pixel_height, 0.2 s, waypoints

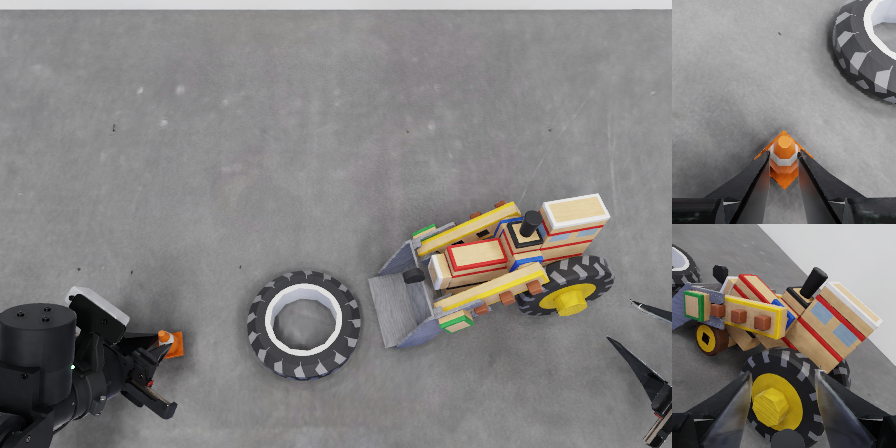R 303 568 222, -64 25 72, 54 -52 66, 39. L -202 673 235, 40 71 58, 83 -1 -56, 18. Camera 716, 1 86 51, 100 -1 0

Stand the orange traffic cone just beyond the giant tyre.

R629325147500500500499 L158346038501498500482
